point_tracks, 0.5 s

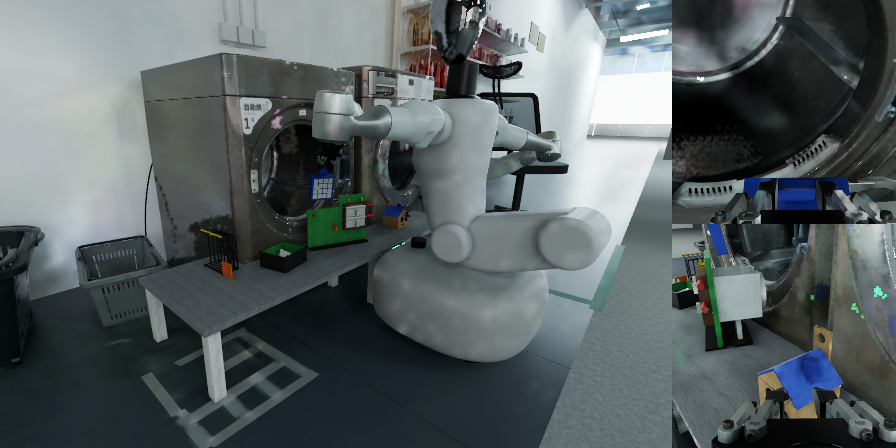R 429 -131 1729, -92 40 -3, -16 -29 94, 29. L -53 -218 1396, -32 44 84, 91 -10 40, 34. Camera 758, 1 -96 -29
0: (444.2, 188.2, 1.733)
1: (424.3, 198.7, 1.706)
2: (420.5, 196.6, 1.752)
10: (332.2, 151.2, 1.295)
11: (329.0, 169.3, 1.407)
12: (316.6, 169.9, 1.385)

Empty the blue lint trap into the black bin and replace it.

0: (444.2, 188.2, 1.733)
1: (424.3, 198.8, 1.706)
2: (420.4, 196.6, 1.752)
10: (319.5, 155.9, 1.235)
11: (314.4, 172.5, 1.344)
12: (309.5, 172.8, 1.337)
